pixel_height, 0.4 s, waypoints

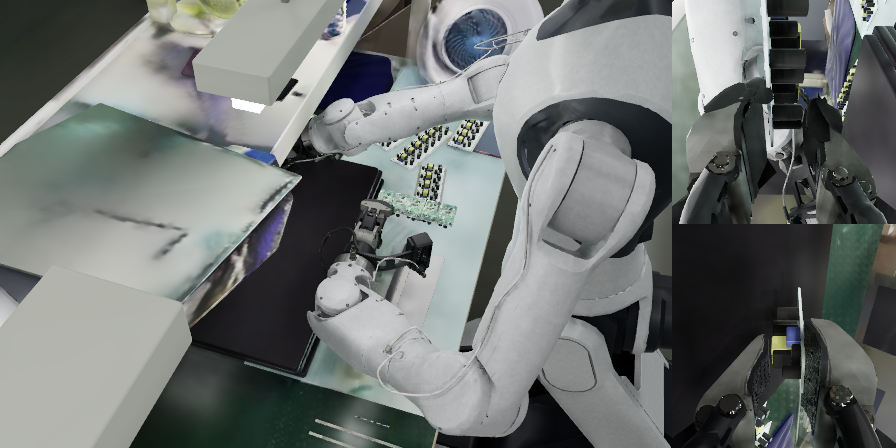R -171 962 1143, -80 54 25, -51 -84 16, 17. L 81 884 894, 32 -1 95, 1 100 0, 16. Camera 1044, 0 72 70, 100 0 0

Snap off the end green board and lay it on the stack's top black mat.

R264156089499499500514 L379209160499500501484
